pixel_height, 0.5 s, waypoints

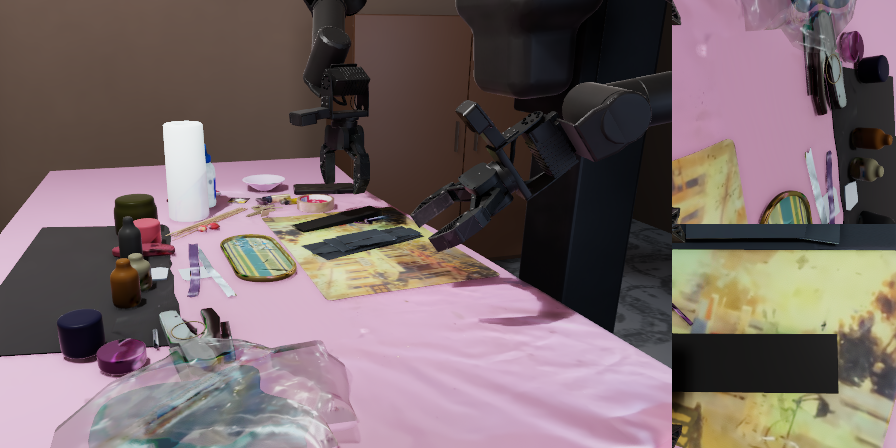R 15 336 1279, 0 100 0, -56 0 83, 108. L 120 295 860, -81 59 -8, -11 -1 99, 108. Camera 407, 0 30 95, 100 0 0

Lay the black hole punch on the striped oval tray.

R339192074500499500501
